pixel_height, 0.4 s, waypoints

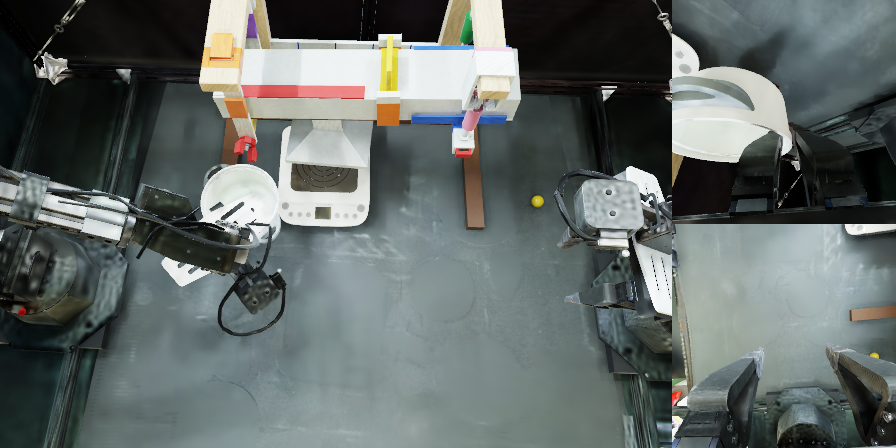R 267 574 162, -47 88 -3, 7 8 99, 60. L -186 735 278, -27 87 42, -77 7 -63, 4. Camera 836, 0 93 36, 100 0 0

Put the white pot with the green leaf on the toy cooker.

R581303275506496473501 L250243109499495498496
